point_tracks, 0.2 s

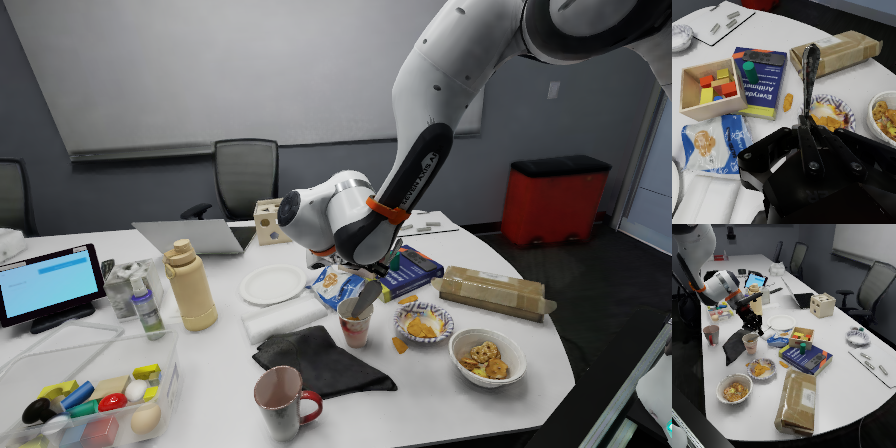R 115 119 814, 59 42 69, 62 32 -72, 7. Camera 630, -7 -90 -42
0: (355.9, 254.4, 0.731)
1: (378.4, 269.4, 0.824)
2: (386.0, 273.9, 0.805)

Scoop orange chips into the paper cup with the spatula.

0: (352.6, 256.8, 0.730)
1: (377.7, 267.4, 0.823)
2: (383.5, 271.0, 0.809)
